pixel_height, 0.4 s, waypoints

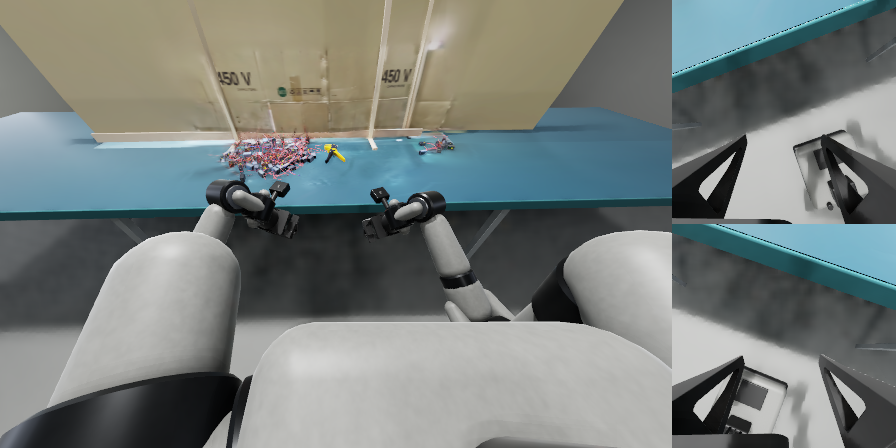R 139 476 443, -20 84 50, 92 -1 38, 89. L -165 443 422, 15 87 48, 95 1 -33, 89. Base. Camera 511, 0 71 70, 100 0 0

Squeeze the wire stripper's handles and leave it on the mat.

R364218094495494499500 L281216126497505502500 B500500500
